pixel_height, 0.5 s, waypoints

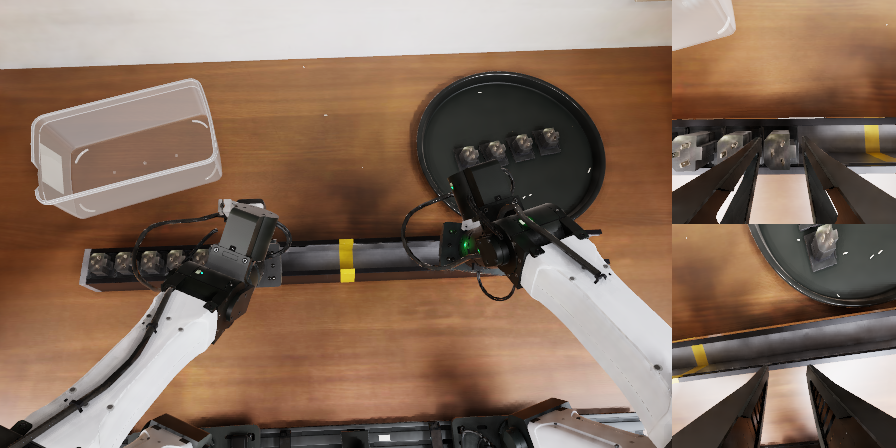R 195 684 221, 1 96 26, 99 2 -12, 42. L -140 713 225, -3 87 49, 100 1 4, 40. Camera 792, -1 93 36, 100 1 0

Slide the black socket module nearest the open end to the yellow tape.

R460269065496514497501 L254257076498499500499
